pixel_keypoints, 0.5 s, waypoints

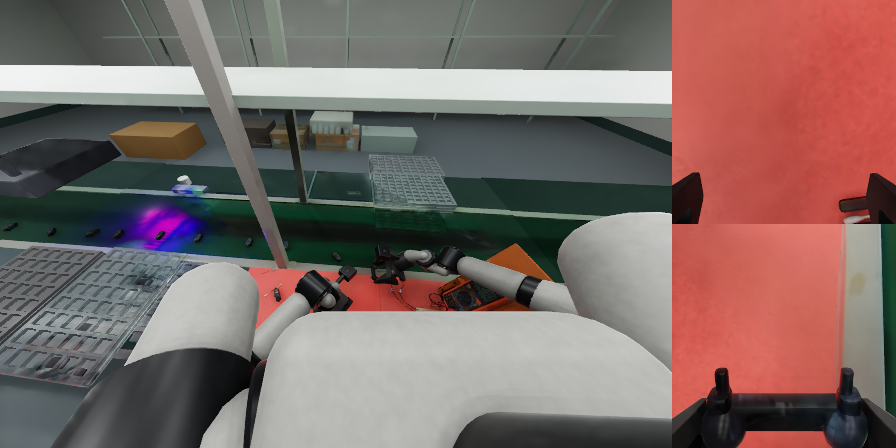R 143 177 679, -72 48 50, 0 -73 69, 64. L 3 255 627, 25 48 84, 73 48 -49, 71. Base. Camera 694, 0 -69 -72

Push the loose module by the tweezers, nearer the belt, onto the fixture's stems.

R569554500540581521539565480 L489634437512656445488622453
